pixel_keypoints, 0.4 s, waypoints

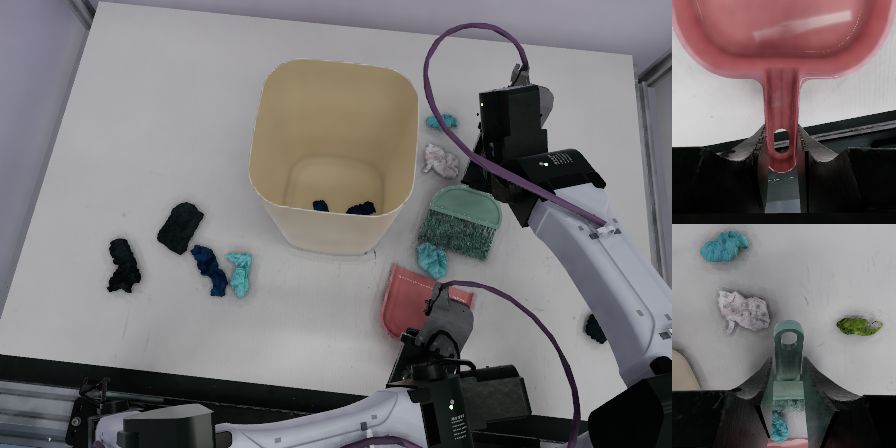R 239 -85 702, 20 -30 93, 94 31 -11, 24. L 111 234 663, 8 -2 100, 94 34 -7, 26. Camera 746, 2 -28 -96

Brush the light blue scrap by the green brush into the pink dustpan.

R643507463630466465642472469 L579779500578729501565723498
